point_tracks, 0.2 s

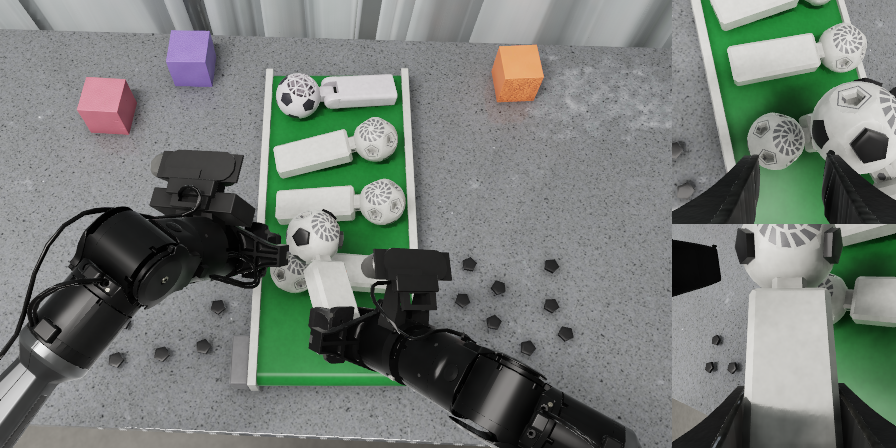R 2 100 686, -55 -14 82, 82 6 56, 44. L -88 20 704, 38 -4 92, 92 9 -38, 37. Camera 850, -1 -42 -91
0: (411.4, 352.3, 0.587)
1: (312.5, 319.0, 0.668)
2: (362.3, 317.9, 0.704)
10: (188.9, 251.1, 0.593)
11: (277.8, 244.9, 0.693)
12: (232.0, 239.8, 0.715)

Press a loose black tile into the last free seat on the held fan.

0: (411.8, 352.8, 0.589)
1: (332.0, 319.1, 0.683)
2: (347.6, 318.9, 0.694)
10: (172.0, 245.9, 0.615)
11: (252.7, 245.2, 0.721)
12: (206.8, 239.9, 0.738)
